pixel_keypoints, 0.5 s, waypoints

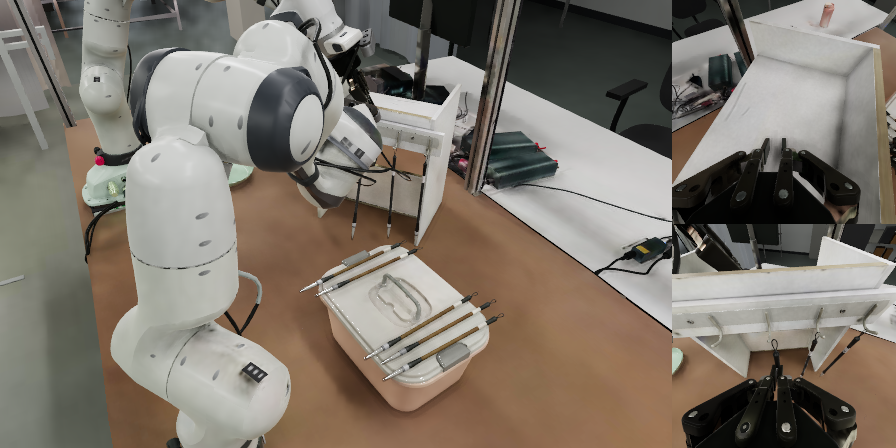R 61 -150 1166, 34 17 92, 88 29 -38, 6. L 91 -319 1288, 50 72 48, -11 60 -79, 23. Camera 878, -1 -79 -62

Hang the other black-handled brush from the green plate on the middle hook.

R506388502517408502525410505 L514281516534344514535332518
